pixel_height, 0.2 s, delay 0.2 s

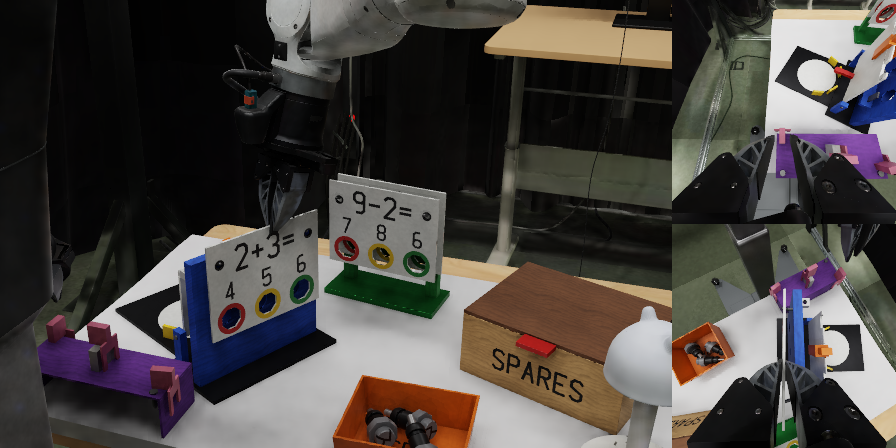R -70 412 911, -21 96 -20, -67 0 74, 3. L -346 486 864, 16 89 44, 94 0 -33, 20. Camera 611, 0 42 91, 100 0 0

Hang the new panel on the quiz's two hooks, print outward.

R271220196501500501497 L044294125500500500501
